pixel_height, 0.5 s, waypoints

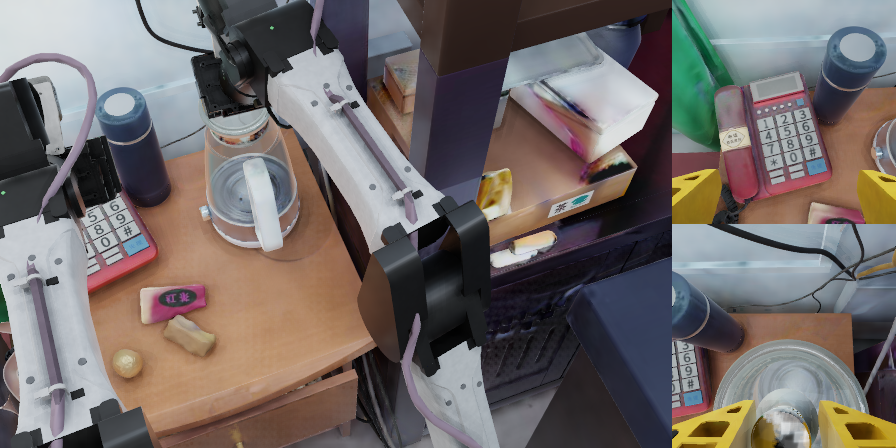R -118 662 627, -27 79 54, 93 6 37, 30. L -298 658 505, -23 68 70, 95 0 32, 68. Camera 916, 0 83 55, 100 0 0

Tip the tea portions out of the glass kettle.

R239112218499500499470 L056171258500500500501
